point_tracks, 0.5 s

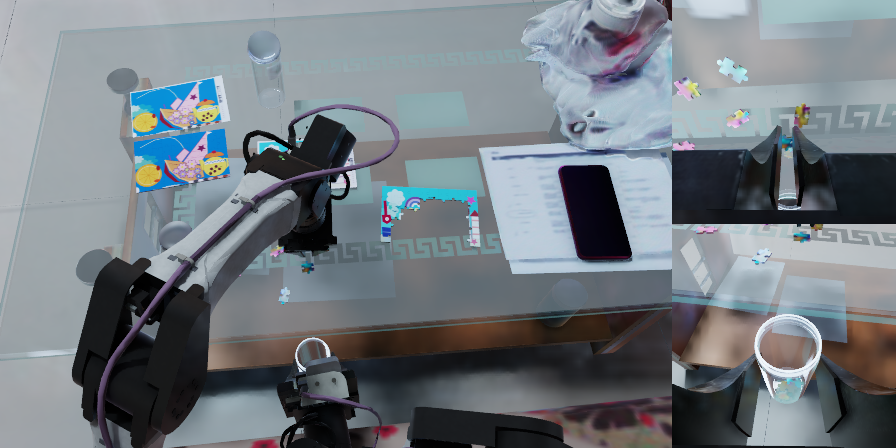R -31 202 840, -18 -78 59, 98 -18 7, 51. L -42 35 867, -1 17 99, 100 -3 1, 10. Camera 794, -1 -49 -87
0: (329.1, 446.1, 0.769)
1: (290.5, 367.5, 0.838)
2: (338.2, 357.9, 0.843)
10: (304.0, 235.4, 0.749)
11: (317.9, 246.9, 0.867)
12: (297.8, 247.4, 0.867)

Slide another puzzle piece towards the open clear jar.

0: (328.2, 445.9, 0.769)
1: (293.0, 366.7, 0.838)
2: (333.2, 358.4, 0.842)
10: (303.8, 252.3, 0.751)
11: (317.6, 261.6, 0.869)
12: (297.6, 262.1, 0.869)
